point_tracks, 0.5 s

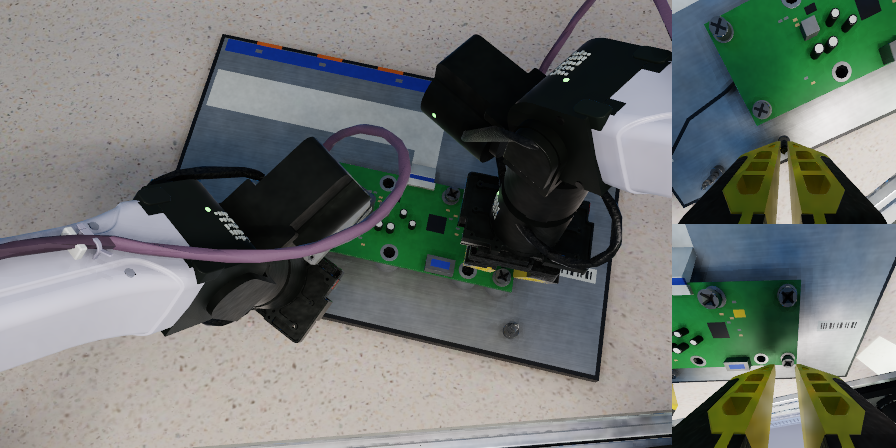R 148 34 691, 0 43 90, 97 21 -10, 20. L -34 49 710, 20 12 97, 79 57 -24, 6. Camera 711, 2 -37 -93
0: (537.1, 199.7, 0.582)
1: (482.8, 257.8, 0.693)
2: (528.0, 267.6, 0.689)
10: (258.5, 269.9, 0.593)
11: (309.6, 287.5, 0.707)
12: (286.9, 270.2, 0.713)

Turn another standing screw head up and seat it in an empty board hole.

0: (612.4, 150.6, 0.544)
1: (477.1, 198.8, 0.637)
2: (538.2, 224.1, 0.655)
10: (192.4, 204.9, 0.559)
11: (301.4, 235.9, 0.652)
12: (283.6, 228.7, 0.663)
